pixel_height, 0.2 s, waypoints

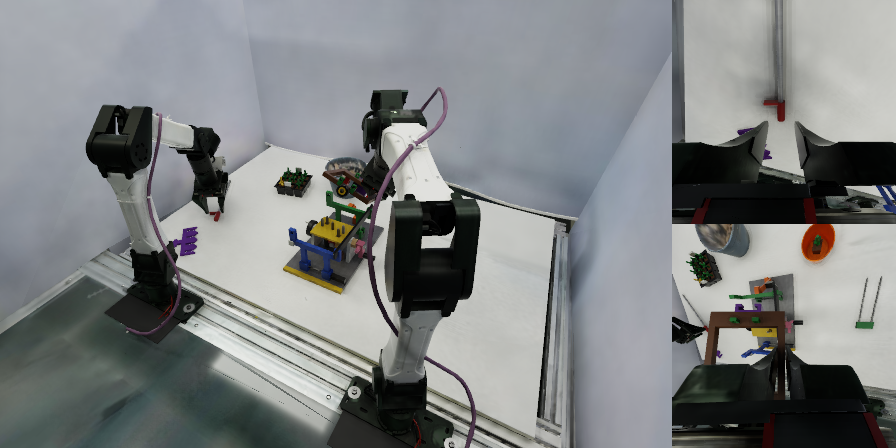R 86 446 649, 7 80 60, 81 31 -50, 11. L -388 648 878, -2 97 26, 100 0 6, 44. Camera 692, -1 63 77, 100 1 0

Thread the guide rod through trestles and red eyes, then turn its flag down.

R376195246500500500489 L216210032501500500501
